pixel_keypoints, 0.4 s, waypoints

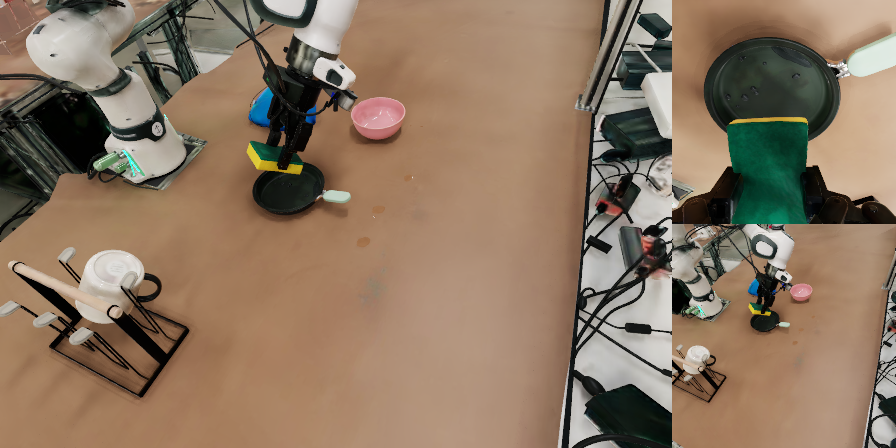R -124 -142 837, -39 77 51, 47 64 -61, 47. Camera 641, -12 -65 -75

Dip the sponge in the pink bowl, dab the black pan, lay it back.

R459338527440410511444420540
